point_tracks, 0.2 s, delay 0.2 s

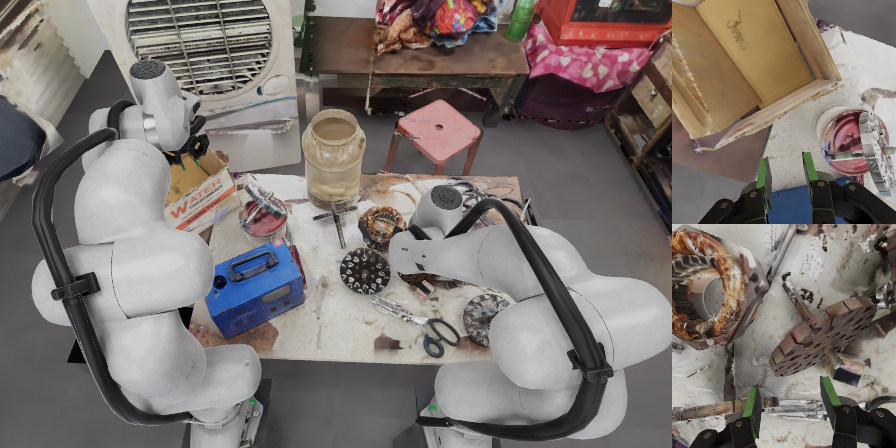R 216 78 1173, -6 40 91, 92 37 -10, 58. L -401 -166 1102, -9 41 91, 92 -32 23, 34. Camera 1170, 2 -55 -83
0: (420.4, 235.4, 1.063)
1: (397.5, 245.7, 1.177)
2: (422.8, 255.8, 1.169)
10: (178.0, 136.9, 0.993)
11: (199.5, 160.7, 1.108)
12: (179.8, 166.2, 1.095)

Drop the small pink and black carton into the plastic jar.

0: (430.5, 254.7, 1.076)
1: (407.3, 263.1, 1.191)
2: (431.5, 275.4, 1.179)
10: (178.0, 136.8, 0.993)
11: (199.6, 160.6, 1.108)
12: (179.8, 166.2, 1.095)
